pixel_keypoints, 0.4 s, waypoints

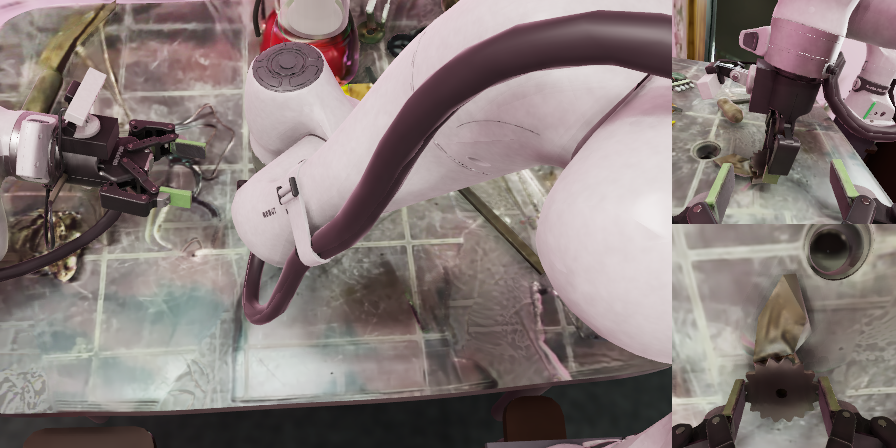R -63 -5 910, -5 42 90, 100 -1 6, 66. L -177 -63 817, 98 15 9, -5 74 -67, 85. Camera 854, 4 -42 -90

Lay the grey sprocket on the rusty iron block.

R456437513442498513474497510 L269400492356461492371380488
